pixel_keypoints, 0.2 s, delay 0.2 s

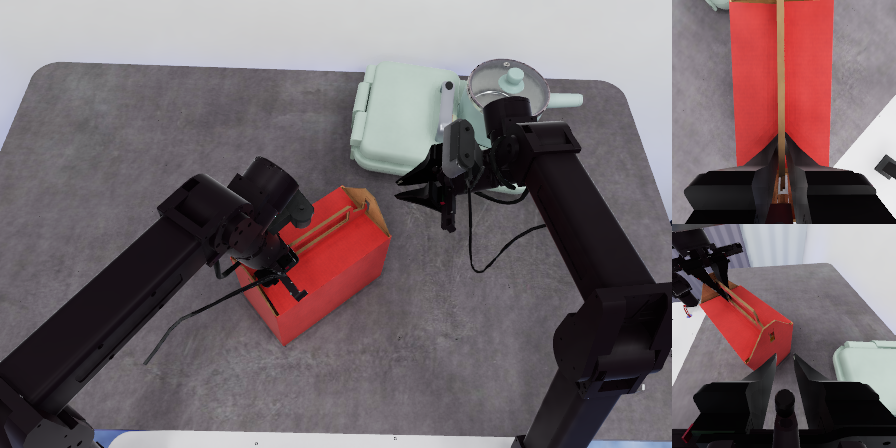R 107 -55 776, -83 17 53, 13 -87 48, 24. L -84 60 735, 21 31 93, 61 70 -37, 5. Camera 850, 3 -48 -88

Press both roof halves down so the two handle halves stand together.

R641423500567456508568440493 L416527499453573496437544503
